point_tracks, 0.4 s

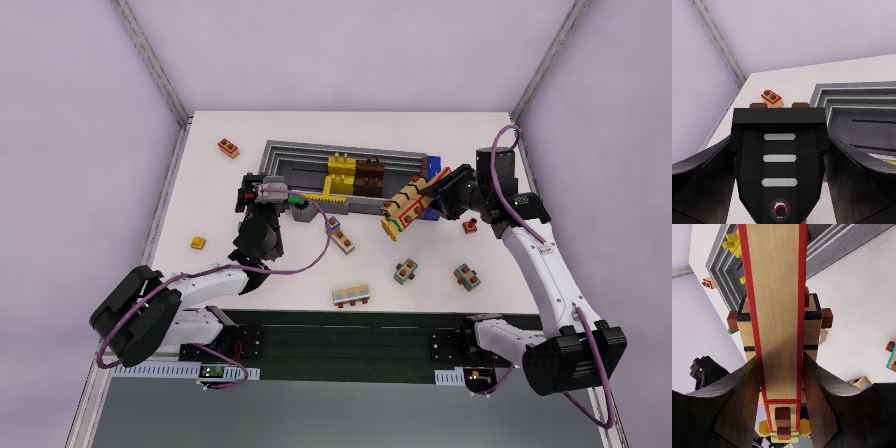R 212 -65 838, -33 -25 91, 51 76 40, 31. L -190 -95 870, -21 -91 35, 93 -7 36, 63. Camera 935, -2 -48 -88
0: (460.9, 206.8, 0.728)
1: (423.0, 187.1, 0.828)
2: (432.1, 204.7, 0.848)
10: (263.8, 230.3, 0.827)
11: (274.2, 183.9, 0.885)
12: (239.2, 184.9, 0.855)

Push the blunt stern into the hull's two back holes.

0: (460.4, 206.9, 0.728)
1: (425.0, 192.9, 0.833)
2: (428.6, 199.7, 0.841)
10: (277.9, 245.6, 0.823)
11: (292.0, 201.0, 0.879)
12: (275.7, 196.3, 0.861)
